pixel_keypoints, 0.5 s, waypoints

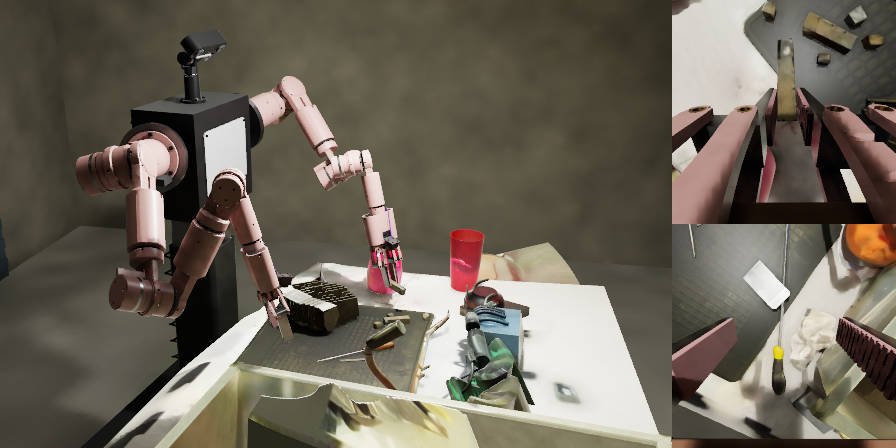R -108 223 1463, 29 92 26, 34 16 -93, 81. L 148 150 1930, 20 96 19, -80 28 -53, 17. Camera 885, 0 -94 -34

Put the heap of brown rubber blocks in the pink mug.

L557452514549510534555508529
